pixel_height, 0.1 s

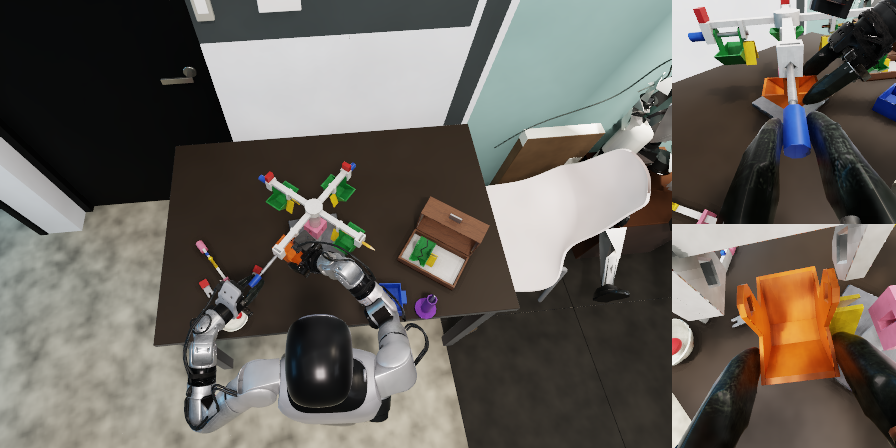R -99 1061 440, -59 68 44, 59 0 80, 52. L -202 1006 346, 56 27 79, 81 1 -58, 16. Camera 1198, 1 89 45, 100 -1 0

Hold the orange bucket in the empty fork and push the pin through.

R298256140499499501460 L255281193500500500484
